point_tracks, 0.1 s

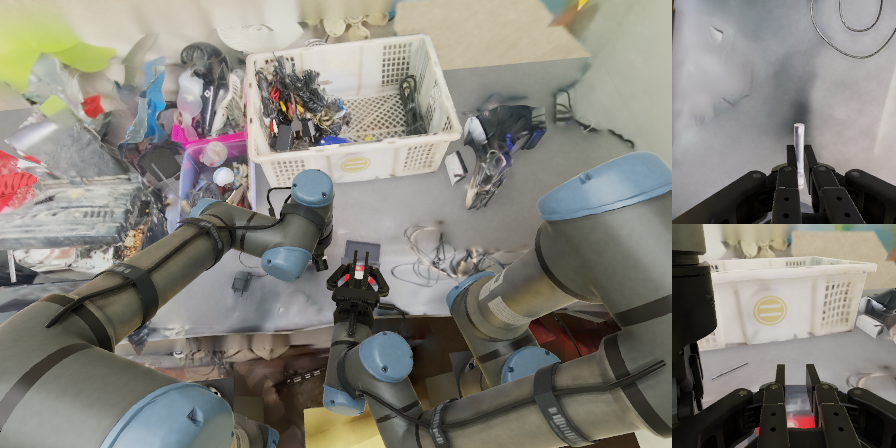R 56 75 865, 14 -75 64, 99 11 -9, 20. L -50 85 949, -3 49 87, -28 -84 46, 9. Camera 952, -2 -42 -91
0: (355.5, 305.6, 0.787)
1: (352.3, 256.8, 0.867)
2: (370.0, 258.8, 0.863)
10: (315.1, 236.3, 0.844)
11: (314.2, 253.8, 0.956)
12: (317.2, 264.1, 0.942)

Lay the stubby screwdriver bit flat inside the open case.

0: (355.4, 305.5, 0.788)
1: (356.6, 257.3, 0.866)
2: (365.7, 258.3, 0.864)
10: (319.4, 230.7, 0.850)
11: (318.2, 250.6, 0.959)
12: (319.9, 257.8, 0.949)
